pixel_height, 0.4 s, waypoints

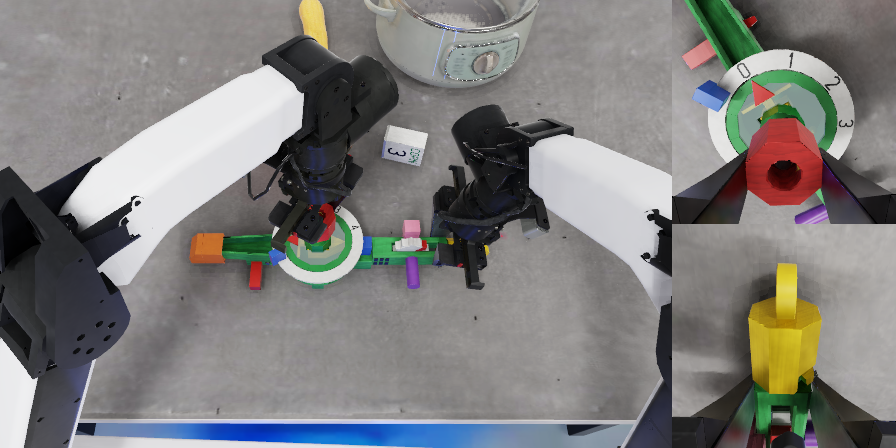R 146 681 318, -26 97 -1, 0 -1 -100, 30. L -11 596 317, 1 100 0, 50 0 86, 40. Camera 706, 1 89 46, 100 -2 0

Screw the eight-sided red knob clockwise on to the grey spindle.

R437250025500500500470 L318220109501605501460
